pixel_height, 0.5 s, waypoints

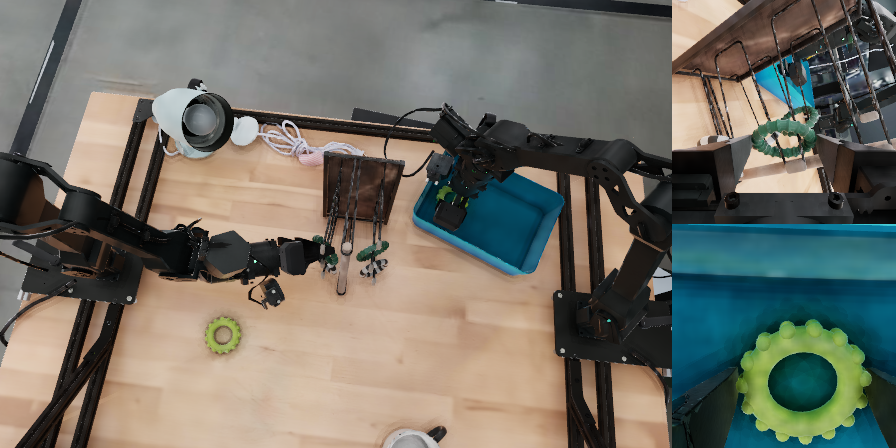R 257 894 366, -5 100 3, 46 0 89, 67. L -14 782 222, 92 31 22, 37 -89 -28, 62. Camera 910, 2 95 33, 100 -2 0

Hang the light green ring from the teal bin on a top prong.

R453198015499501500458 L321248126502501500512
